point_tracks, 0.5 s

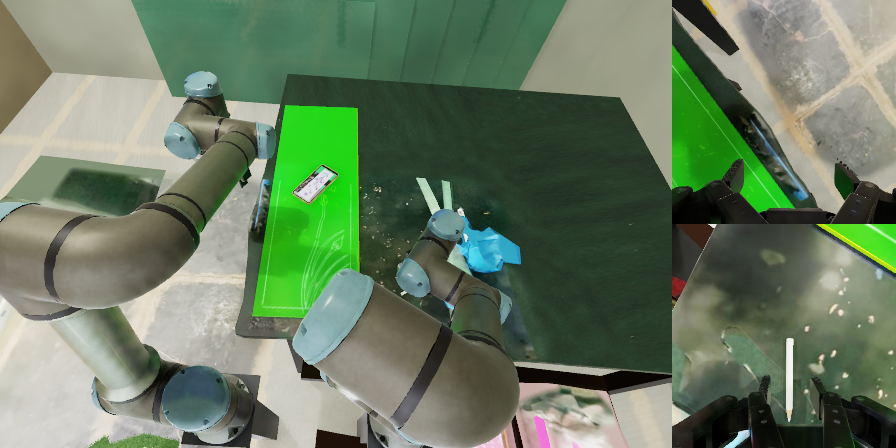R 236 170 1029, -2 54 84, -47 -75 47, 42. L -302 -138 1041, -3 54 84, -79 -53 31, 87. Camera 989, 3 -54 -84
0: (427.1, 264.1, 0.928)
1: (423.6, 291.4, 1.014)
2: (411.2, 273.8, 1.043)
10: (223.5, 147.6, 0.940)
11: (220.6, 168.3, 1.058)
12: (246.2, 186.0, 1.024)

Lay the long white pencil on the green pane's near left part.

0: (426.3, 265.2, 0.934)
1: (422.9, 292.4, 1.020)
2: (410.6, 274.7, 1.049)
10: (223.5, 147.6, 0.940)
11: (220.6, 168.3, 1.058)
12: (246.3, 186.1, 1.024)
